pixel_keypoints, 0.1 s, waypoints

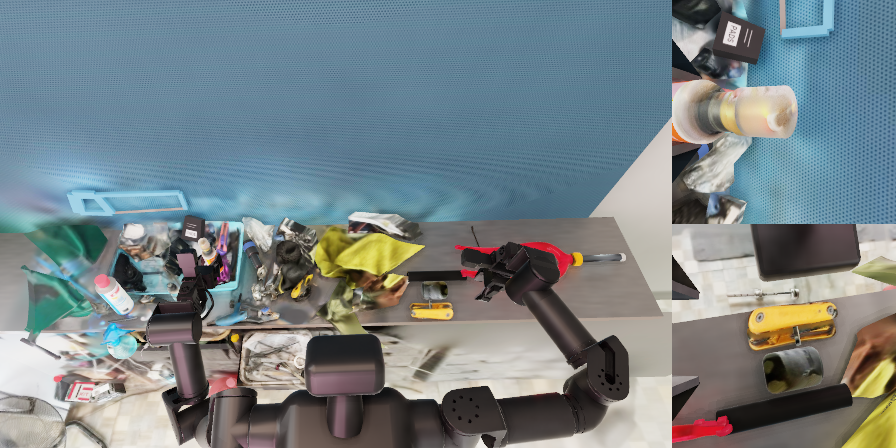R 438 197 1231, -21 53 82, 16 -81 57, 58. L -397 109 1278, 0 -51 86, 100 -4 -3, 41. Camera 1482, -3 -57 -82

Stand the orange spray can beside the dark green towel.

R663571500643616498642577502 L407572528425540523419538524
